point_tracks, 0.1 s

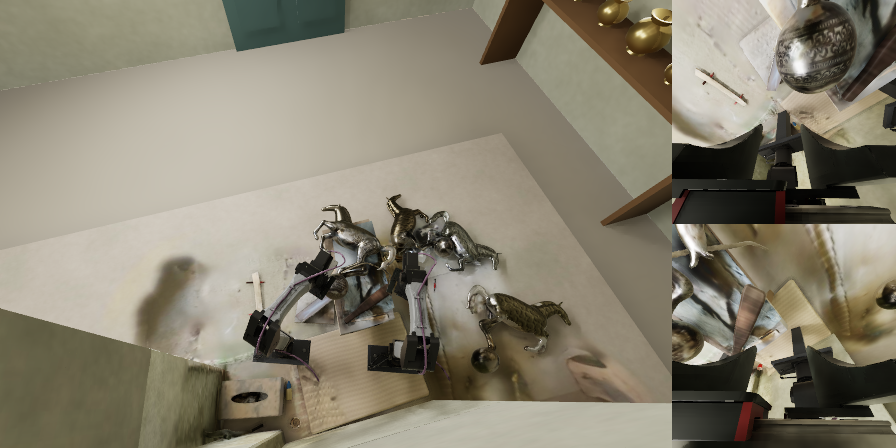R 262 291 1315, 8 33 94, 90 38 -21, 80. L -86 274 1329, 10 32 94, 84 48 -26, 61. Camera 1672, 0 -47 -88
0: (404.9, 292.6, 1.202)
1: (389.6, 291.4, 1.326)
2: (413.2, 302.0, 1.305)
10: (309.6, 287.6, 1.216)
11: (323.1, 297.1, 1.319)
12: (306.7, 286.5, 1.340)

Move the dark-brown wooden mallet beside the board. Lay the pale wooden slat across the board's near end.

0: (395.5, 293.3, 1.210)
1: (384.2, 290.1, 1.337)
2: (405.8, 303.9, 1.307)
10: (301.9, 287.7, 1.230)
11: (316.9, 296.4, 1.333)
12: (299.7, 287.2, 1.353)
